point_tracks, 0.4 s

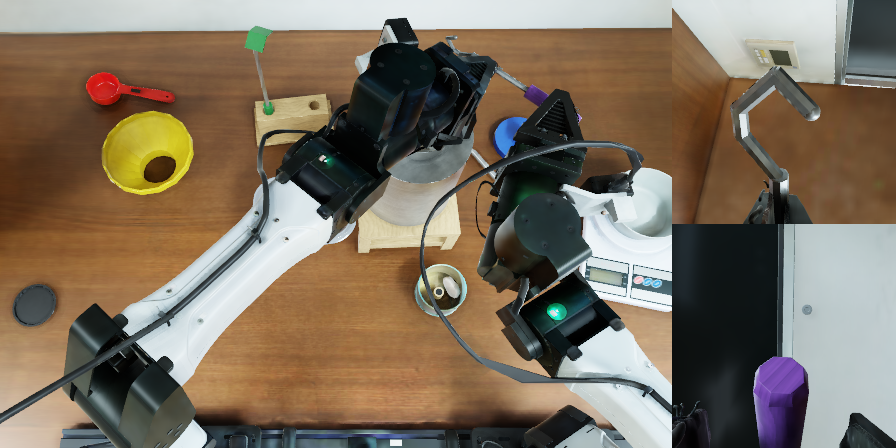R 231 -118 603, 34 -89 30, 2 33 94, 41. L 165 -174 622, 71 -54 45, 15 -50 -85, 6. Camera 898, -1 -35 -94
0: (524.4, 212.7, 0.567)
1: (560.7, 98.8, 0.575)
2: (541.2, 128.1, 0.632)
10: (413.6, 116.6, 0.569)
11: (488.5, 58.8, 0.611)
12: (479.8, 75.9, 0.633)

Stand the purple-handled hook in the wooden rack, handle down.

0: (518.8, 228.7, 0.564)
1: (555.0, 113.6, 0.571)
2: (535.9, 142.2, 0.629)
10: (413.6, 116.6, 0.569)
11: (487.5, 60.8, 0.614)
12: (480.7, 74.1, 0.631)
